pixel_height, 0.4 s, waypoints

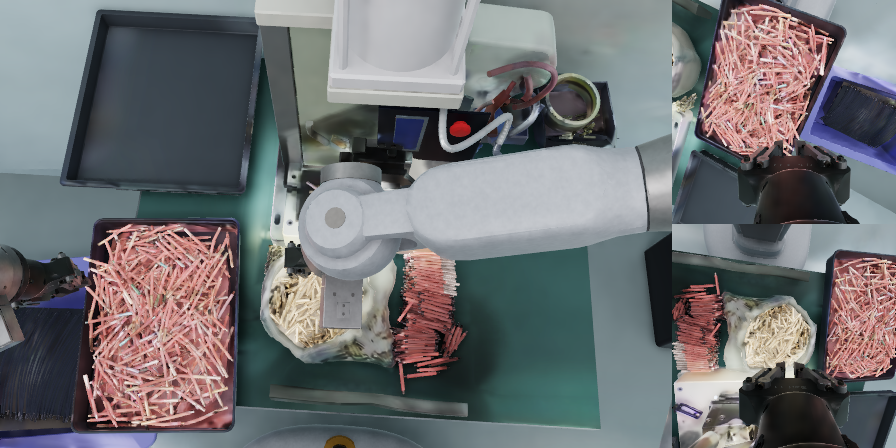R -34 865 247, -18 97 14, -98 -18 0, 14. L -358 904 238, 13 97 19, -90 20 -38, 19. Camera 1009, 0 94 34, 100 0 0

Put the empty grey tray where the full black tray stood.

R425273168505510496499 L103230105513448489505
